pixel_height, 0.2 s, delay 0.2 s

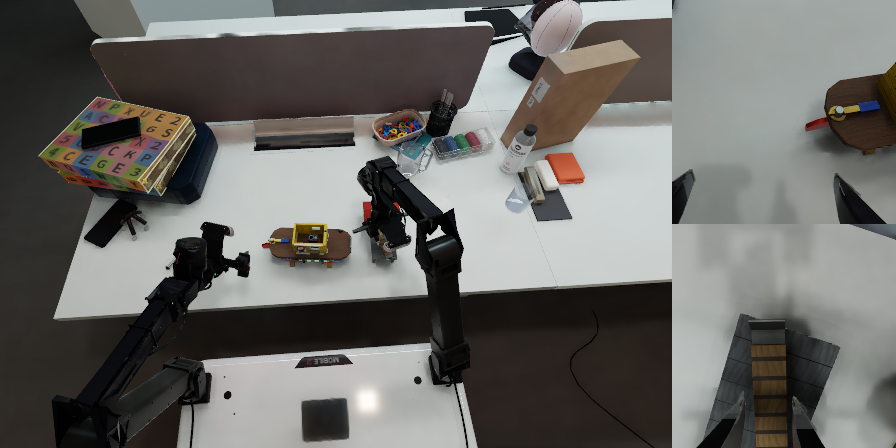R 123 916 479, 10 96 -25, -94 1 -34, 29. L -281 840 410, 18 65 73, 97 1 -24, 86. Camera 981, -1 87 50, 100 1 0

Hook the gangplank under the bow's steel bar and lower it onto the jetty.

R383241056502500501498 L229250141500500500501
